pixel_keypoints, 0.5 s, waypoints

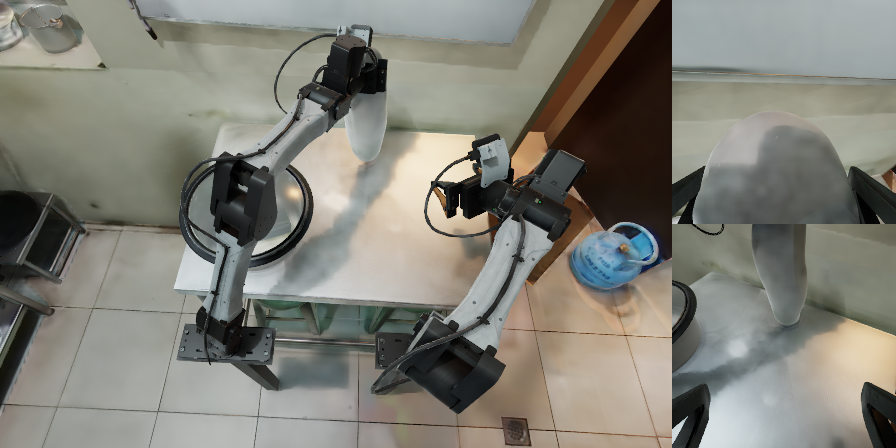R 234 -90 723, -42 -44 80, 89 -39 25, 98. L 66 -370 867, 33 -62 71, 94 19 -27, 86. Camera 877, 2 -49 -87

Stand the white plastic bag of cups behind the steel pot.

R668467500594448499645414501 L513276467543249473515246462
